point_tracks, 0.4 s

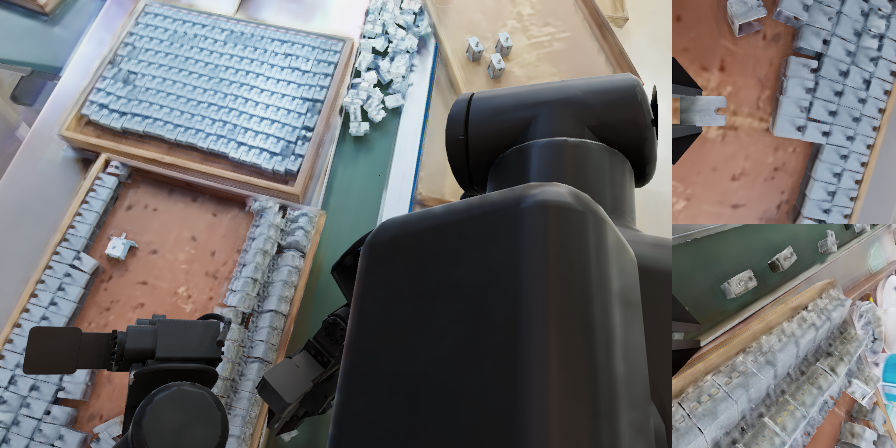R -80 285 697, -48 78 40, -72 -62 32, 6. L -253 179 653, -43 27 86, 0 -96 29, 21. Camera 830, 0 -42 -91
0: (319.7, 366.5, 0.648)
1: (286.7, 427.7, 0.693)
2: (274.6, 414.5, 0.701)
10: (159.0, 353.0, 0.549)
11: (150.9, 340.9, 0.659)
12: (147.6, 371.9, 0.647)

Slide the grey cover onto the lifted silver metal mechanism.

0: (327.9, 356.4, 0.643)
1: (294.8, 419.1, 0.687)
2: (285.3, 408.8, 0.694)
10: (161.4, 369.0, 0.544)
11: (153.2, 351.4, 0.652)
12: (149.6, 366.6, 0.648)
